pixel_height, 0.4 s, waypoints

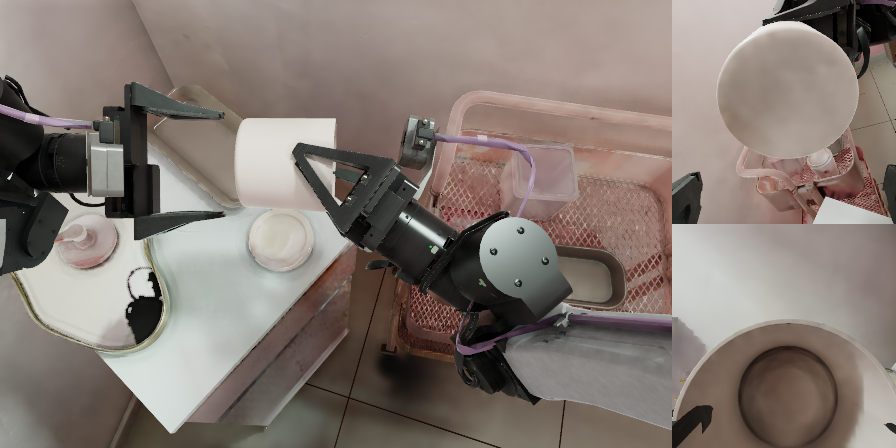R -24 372 217, -81 -19 55, 1 94 34, 78. L -123 397 233, 100 1 -2, -2 46 -89, 89. Camera 607, 0 92 40, 100 1 0

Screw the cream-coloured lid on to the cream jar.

R312168232499500499489 L257162219502502500501
